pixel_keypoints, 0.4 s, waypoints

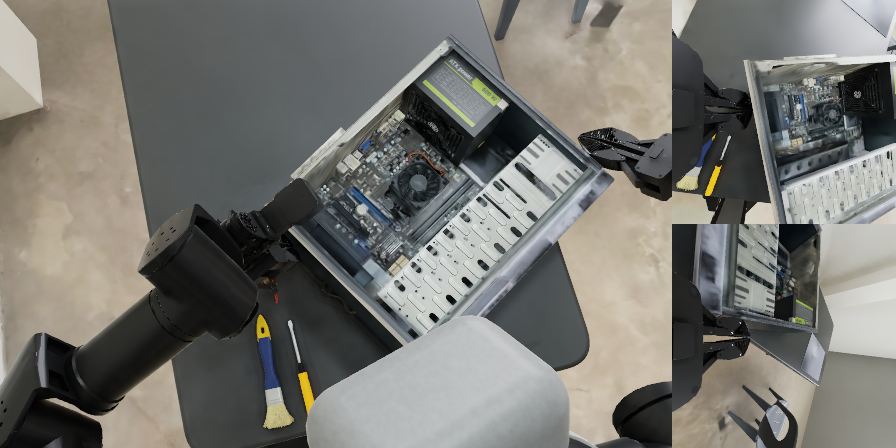R 402 -136 1058, -58 -38 72, 67 -73 15, 0. L -71 43 1041, 31 5 95, 55 81 -22, 0. Camera 1141, 0 -24 -97

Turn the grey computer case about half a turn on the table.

R816470489741440489751424490 L416491504450504504443489504
